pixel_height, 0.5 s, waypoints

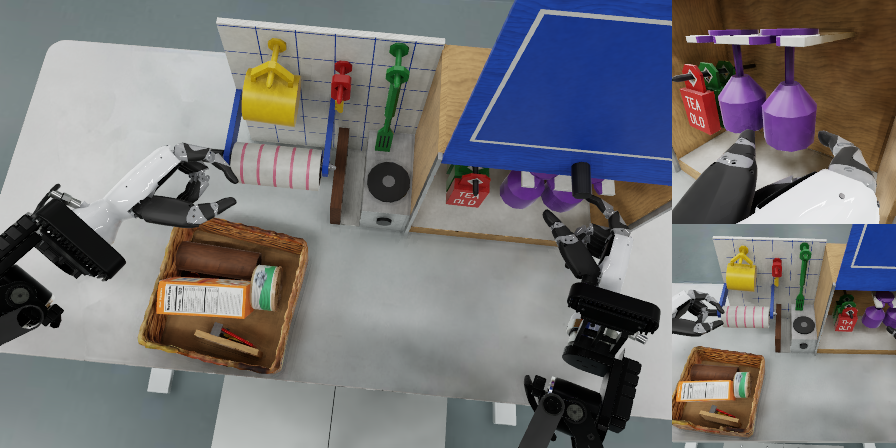R 315 630 242, -44 3 90, 90 2 44, 53, tips -3 132 205, 0 186 210, -20 118 166, -41 124 160, -62 131 156. L -113 548 228, 98 19 -3, 9 -28 96, 17, tips 13 123 200, 15 161 215, 27 115 170, 49 119 164, 70 124 158. Camera 757, 1 95 32, 100 -1 0

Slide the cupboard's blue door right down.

R584246134500493506505t500501500i500500500m500500500r500500500 L233191209500500500506t500501500i500499500m500500500
